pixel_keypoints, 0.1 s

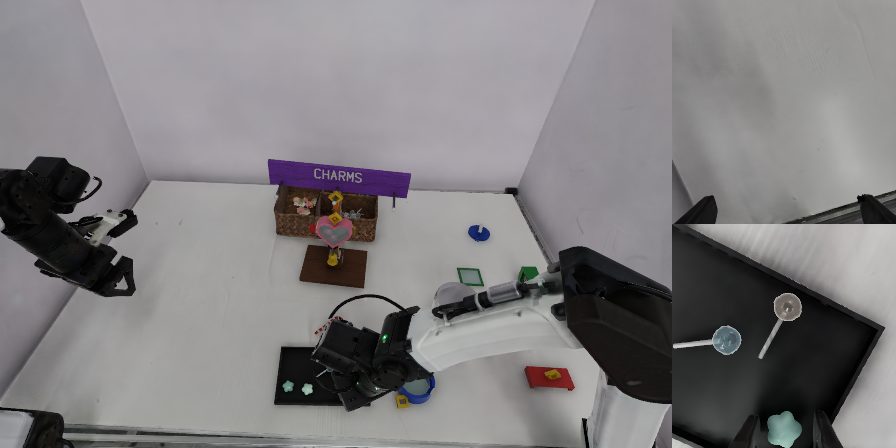R 37 290 687, -16 49 86, 90 -28 33, 30. L -390 98 647, 7 56 83, 94 25 -25, 83. Camera 691, 2 -74 -67

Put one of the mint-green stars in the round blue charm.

R536725500512746504528736495 L226532500298600499248572501
